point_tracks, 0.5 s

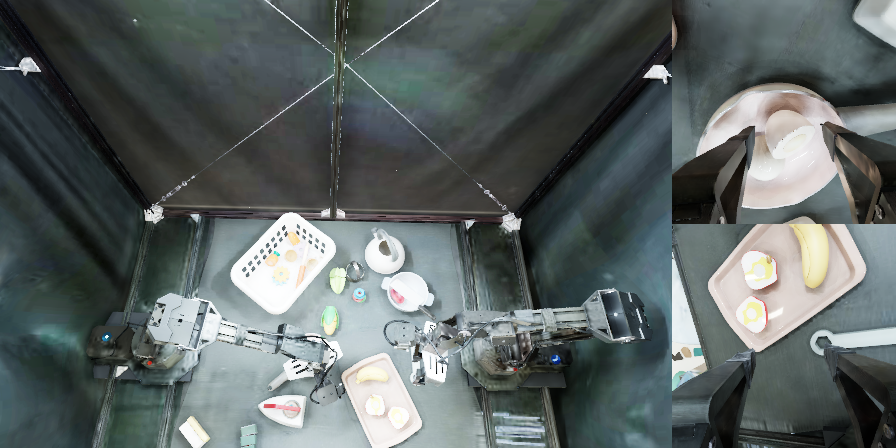R 198 365 1049, -36 66 66, 15 -66 74, 51. L -72 383 1171, -12 42 90, -90 33 -27, 51. Camera 1247, 3 -45 -89
0: (441.1, 348.0, 0.970)
1: (415.6, 383.8, 1.023)
2: (415.8, 357.8, 1.075)
10: (313.2, 356.1, 1.062)
11: (298.4, 367.3, 1.161)
12: (321.9, 356.6, 1.180)

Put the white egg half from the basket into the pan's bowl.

0: (441.1, 348.0, 0.970)
1: (415.6, 383.9, 1.023)
2: (415.8, 357.7, 1.076)
10: (313.7, 354.9, 1.042)
11: (298.3, 366.5, 1.140)
12: (322.7, 355.4, 1.160)
